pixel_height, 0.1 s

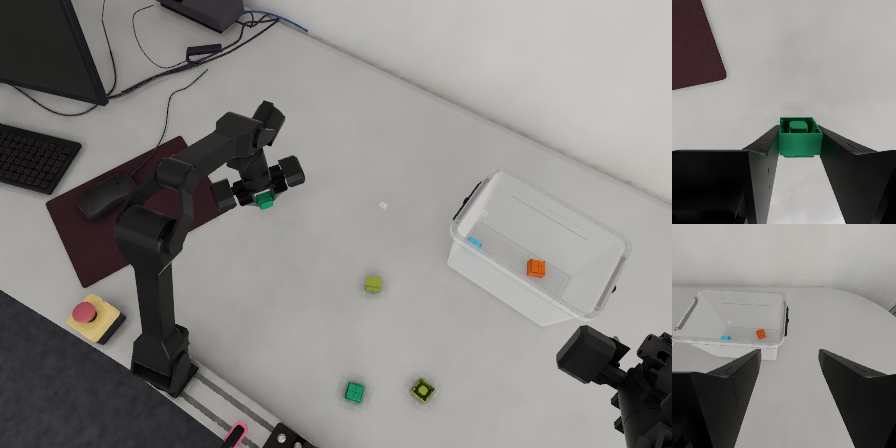R 389 606 107, 43 63 65, 84 0 -55, 53. L -158 868 486, 1 100 2, 92 -2 38, 27. Camera 935, 0 90 44, 100 0 0

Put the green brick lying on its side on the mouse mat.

R636356329500500500501 L230185065500477500486
